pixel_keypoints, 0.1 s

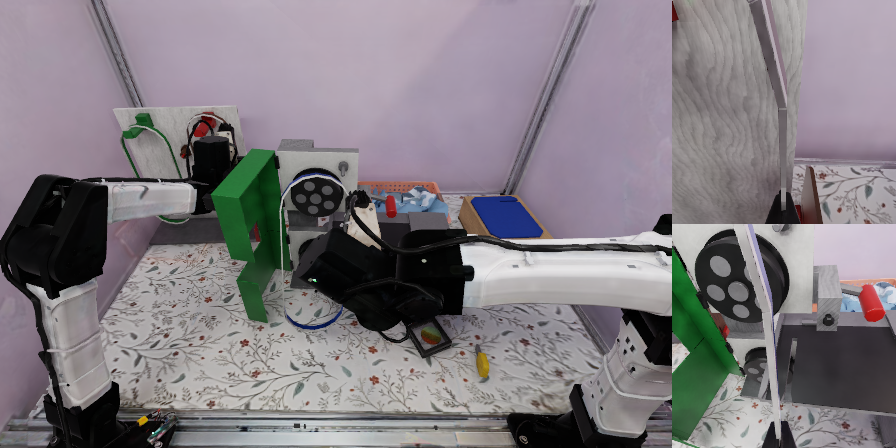R 22 44 544, -16 -27 95, 99 -3 16, 2. L -257 -160 842, -2 -45 89, 100 -3 0, 2. Camera 647, -1 -77 -64

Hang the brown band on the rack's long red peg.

R515589512508525502518526495 L392440520406417517401418517
